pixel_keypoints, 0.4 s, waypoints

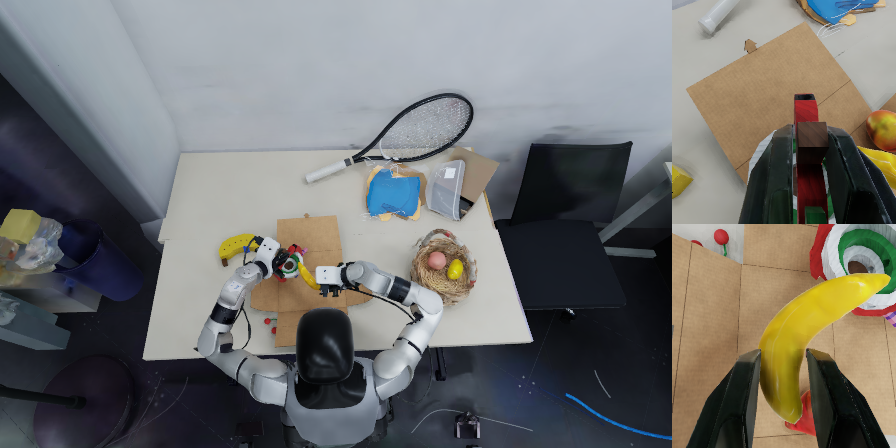R -41 178 1088, -68 30 67, -5 -93 36, 23. L -148 83 1102, 51 -36 78, 81 50 -30, 14. Camera 1174, -1 -50 -86

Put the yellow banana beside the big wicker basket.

R526593491494586503498574493 L424569501453545503448539499
